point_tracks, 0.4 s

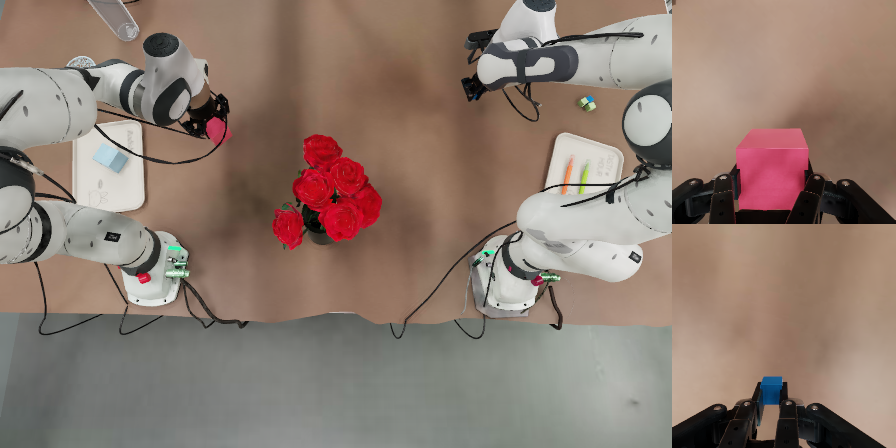R 421 -391 1126, -3 24 97, 98 -20 8, 19. L -355 -280 1080, -1 23 97, 72 -67 17, 57. Camera 1122, 0 -23 -97
0: (491.0, 70.6, 1.009)
1: (467.7, 97.1, 1.124)
2: (479.9, 94.8, 1.127)
10: (200.8, 106.3, 0.963)
11: (225.0, 120.4, 1.086)
12: (204.7, 136.8, 1.073)

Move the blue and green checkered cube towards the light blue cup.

0: (468.7, 71.8, 1.007)
1: (451.9, 97.7, 1.123)
2: (457.7, 95.3, 1.125)
10: (175.2, 112.4, 0.954)
11: (197.3, 129.9, 1.074)
12: (187.9, 138.2, 1.068)
